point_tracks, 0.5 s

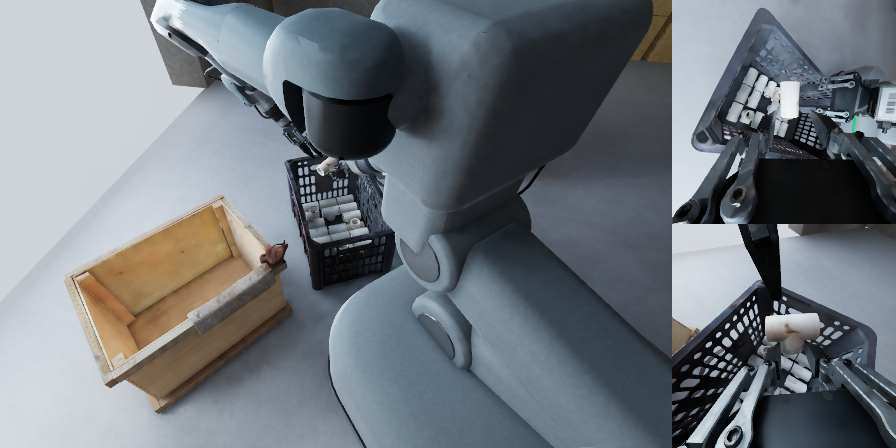R -12 -162 1033, -45 2 89, 68 -65 35, 32. L -60 -208 1001, 61 65 46, 53 9 -84, 49. Camera 906, -1 -66 -75
0: (351.1, 165.2, 0.926)
1: (326.4, 177.0, 1.024)
2: (337.9, 167.0, 1.042)
10: (289.3, 123.7, 0.946)
11: (321.8, 154.0, 0.972)
12: (310.7, 155.9, 1.030)

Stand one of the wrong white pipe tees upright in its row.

0: (351.1, 164.8, 0.924)
1: (327.6, 175.5, 1.024)
2: (336.8, 167.6, 1.039)
10: (291.5, 123.3, 0.953)
11: (323.8, 153.3, 0.979)
12: (312.8, 155.3, 1.036)
